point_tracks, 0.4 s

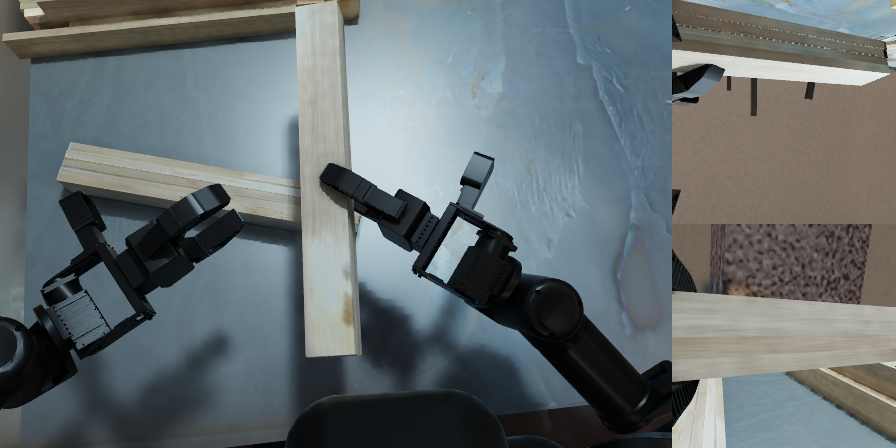R -6 -60 842, -82 -48 31, 21 26 94, 54. L -114 -31 749, 80 -58 16, -1 -27 -96, 94. Camera 1012, 0 -27 -96
0: (406.3, 222.0, 0.804)
1: (325.6, 171.2, 0.807)
2: (337.3, 188.6, 0.877)
10: (159.9, 255.7, 0.730)
11: (235.3, 182.9, 0.694)
12: (249.6, 212.0, 0.804)

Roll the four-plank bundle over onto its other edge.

0: (415.6, 222.2, 0.808)
1: (340.2, 180.2, 0.846)
2: (348.5, 187.0, 0.875)
10: (159.9, 255.8, 0.730)
11: (235.3, 183.0, 0.694)
12: (249.5, 212.0, 0.804)
